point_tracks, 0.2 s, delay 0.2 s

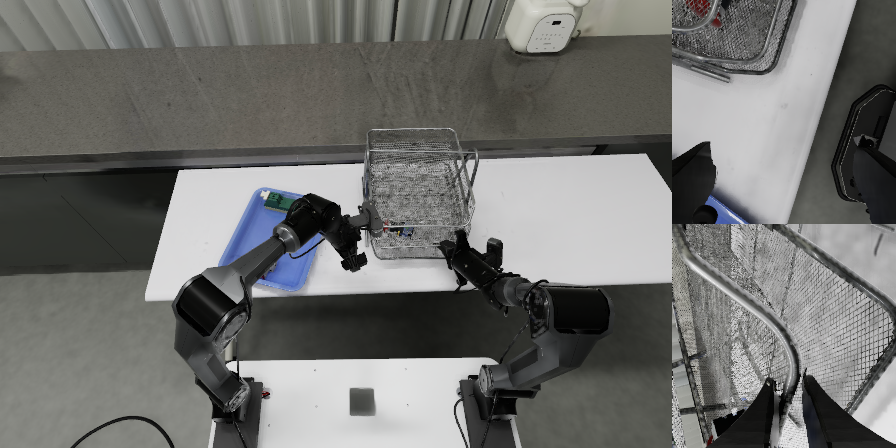R 288 57 996, -31 -40 86, 19 86 47, 12. L 43 57 891, 34 37 86, 30 83 -47, 76. Camera 956, -2 -56 -83
0: (473.8, 268.8, 0.893)
1: (445.1, 240.6, 0.988)
2: (445.7, 250.9, 1.004)
10: (336.9, 230.3, 0.788)
11: (361.1, 266.3, 0.869)
12: (348.0, 231.2, 0.914)

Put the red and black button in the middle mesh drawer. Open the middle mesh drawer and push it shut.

0: (473.3, 263.0, 0.897)
1: (445.1, 237.6, 0.996)
2: (445.5, 244.0, 1.006)
10: (314.3, 233.8, 0.808)
11: (341.1, 267.2, 0.892)
12: (320.7, 234.4, 0.938)
